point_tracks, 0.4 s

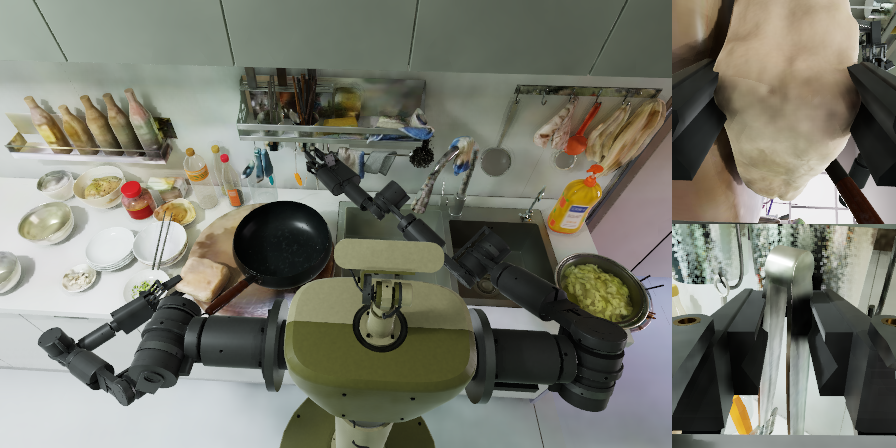R -75 -223 1314, -53 -56 64, 84 -42 34, 19. L -477 187 1266, 75 -51 42, 0 -64 -77, 51. Camera 1392, -1 -63 -78
0: (332.3, 172.3, 1.238)
1: (307.4, 156.6, 1.308)
2: (317.9, 152.2, 1.321)
10: (144.8, 307.8, 1.215)
11: (178.1, 278.5, 1.239)
12: (184.7, 290.4, 1.293)

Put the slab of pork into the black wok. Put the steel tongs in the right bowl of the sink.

0: (332.3, 171.2, 1.234)
1: (309.9, 154.4, 1.307)
2: (315.2, 152.1, 1.314)
10: (143.2, 307.3, 1.209)
11: (178.8, 281.4, 1.248)
12: (181.6, 286.5, 1.271)
